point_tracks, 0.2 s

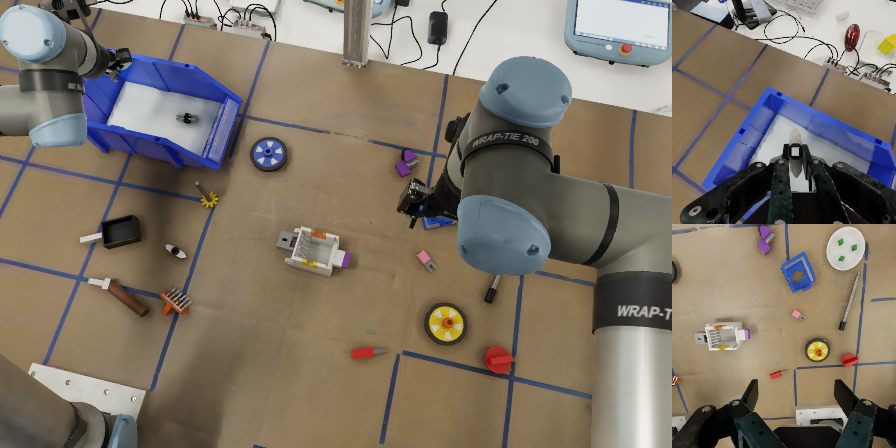R 161 11 676, -5 43 90, 96 27 -8, 87. L -466 -322 906, -13 -18 97, 96 -25 8, 18. Camera 972, 0 -31 -95
0: (464.4, 192.8, 0.568)
1: (406.7, 221.8, 0.681)
2: (474.5, 240.9, 0.672)
10: (86.5, 58.2, 0.789)
11: (120.2, 66.9, 0.908)
12: (101.8, 70.9, 0.905)

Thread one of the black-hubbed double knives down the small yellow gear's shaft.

10: (85.6, 57.2, 0.786)
11: (115.1, 66.8, 0.904)
12: (105.4, 68.9, 0.902)
